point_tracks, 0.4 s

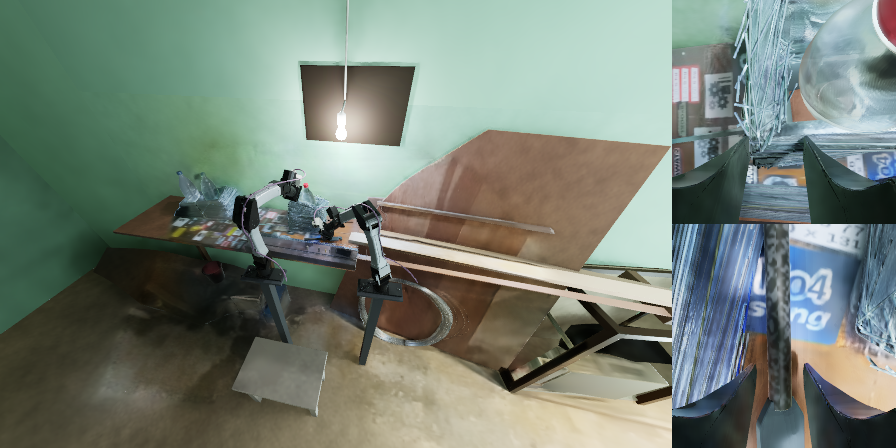R -80 86 1325, -68 46 57, -2 -79 62, 35. L -262 -156 1281, 8 -2 100, 95 30 -7, 40. Camera 934, 0 -77 -63
0: (336.1, 229.0, 1.256)
1: (323.5, 240.9, 1.308)
2: (323.7, 233.8, 1.342)
10: (287.9, 196.9, 1.161)
11: (298.4, 200.4, 1.279)
12: (289.5, 197.5, 1.283)

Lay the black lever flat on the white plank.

0: (336.3, 229.2, 1.257)
1: (323.7, 239.0, 1.319)
2: (323.7, 236.4, 1.331)
10: (287.9, 196.8, 1.161)
11: (298.3, 200.3, 1.279)
12: (289.6, 197.6, 1.283)
